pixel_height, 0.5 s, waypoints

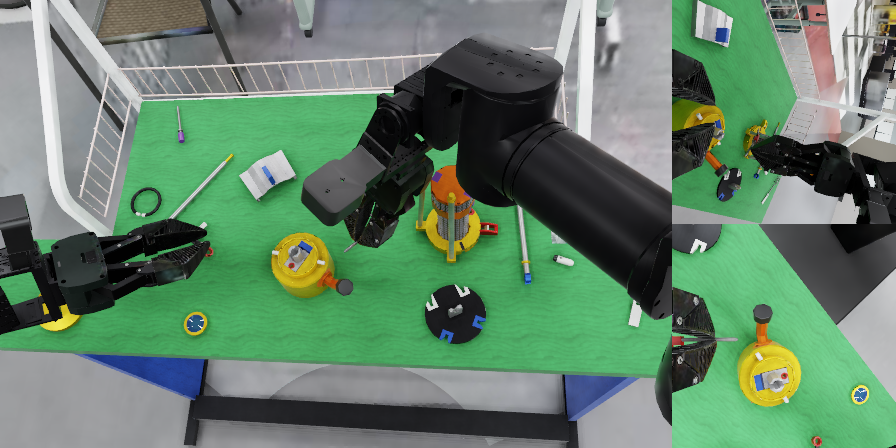R -94 763 314, -35 93 -15, -67 -14 73, 3. L -289 717 300, 86 35 37, 45 -22 -86, 19. Camera 874, -15 91 39, 99 16 0

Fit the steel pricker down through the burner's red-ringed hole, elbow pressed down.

R353233139482541520497 L248246141490462468499
